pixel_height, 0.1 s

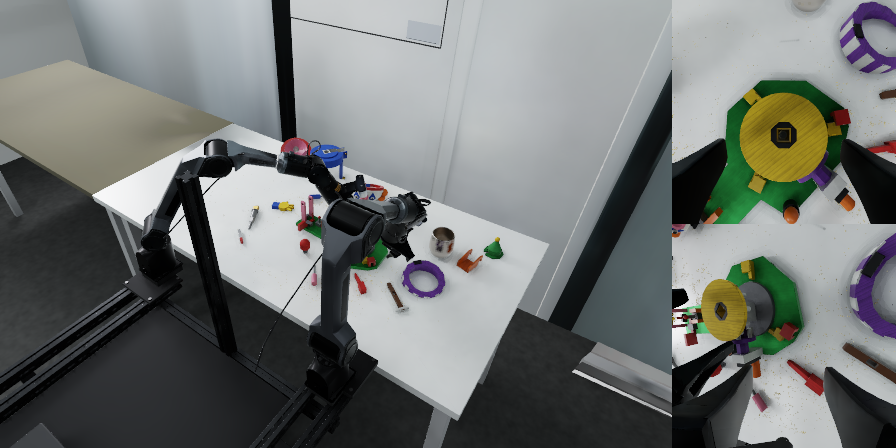R 132 813 905, -19 89 42, 61 44 -66, 59. L 58 838 1033, 48 87 6, 10 2 -99, 98. Camera 948, 0 63 77, 100 -1 0

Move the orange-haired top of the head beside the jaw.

R383245135 L353221111499499500499
